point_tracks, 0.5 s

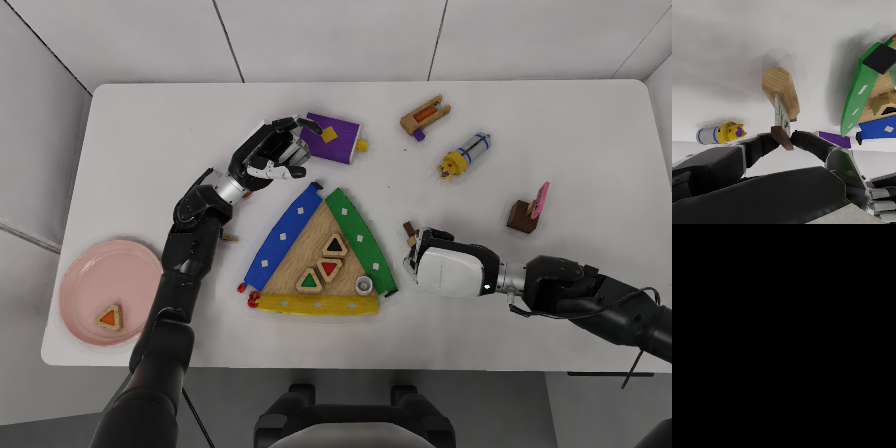R 152 35 799, -14 -48 87, -98 21 -4, 9, tips -10 138 167, -7 170 165, -14 119 104, -35 126 109, -55 129 107. L -44 -114 723, 79 22 -56, 35 -93 13, 57, tips 4 111 177, 2 191 172, 10 120 106, 31 124 110, 49 127 105. Camera 849, -3 -32 -95
0: (448.8, 285.8, 0.695)
1: (432.7, 242.4, 0.800)
2: (416.5, 246.0, 0.799)
3: (-0.010, 0.138, 0.167)
4: (-0.007, 0.170, 0.165)
5: (-0.014, 0.119, 0.104)
6: (-0.035, 0.126, 0.109)
7: (-0.055, 0.129, 0.107)
10: (253.7, 141.3, 0.791)
11: (316.2, 128.4, 0.728)
12: (298.3, 173.2, 0.718)
13: (0.004, 0.111, 0.177)
14: (0.002, 0.191, 0.172)
15: (0.010, 0.120, 0.106)
16: (0.031, 0.124, 0.110)
17: (0.049, 0.127, 0.105)

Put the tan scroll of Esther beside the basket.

0: (456.2, 282.3, 0.704)
1: (429.6, 241.6, 0.808)
2: (418.9, 245.3, 0.806)
3: (-0.010, 0.137, 0.167)
10: (253.6, 141.2, 0.790)
11: (316.8, 126.5, 0.728)
12: (297.6, 174.8, 0.717)
14: (0.002, 0.190, 0.172)
